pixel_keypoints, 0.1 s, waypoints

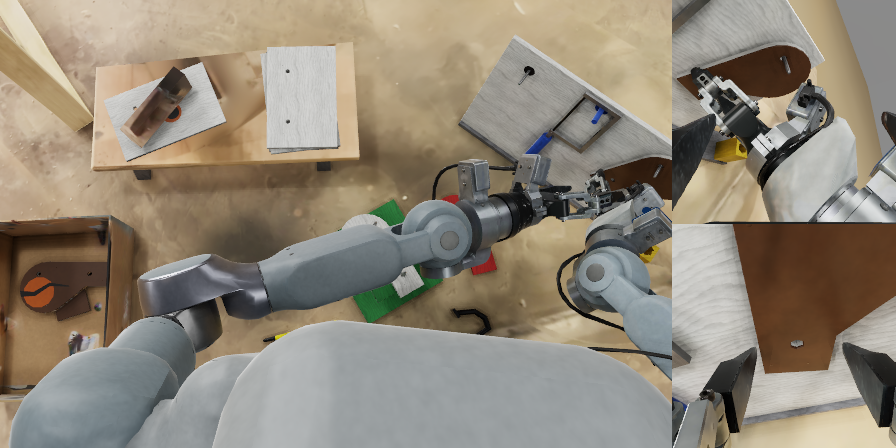R 501 -74 1093, 34 -52 78, 70 69 15, 58. L 406 -53 938, 91 -23 36, 39 14 -91, 101. Camera 1190, 0 -20 -98

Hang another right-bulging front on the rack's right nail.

R772490501756416500786464500 L697475500791455497728444502
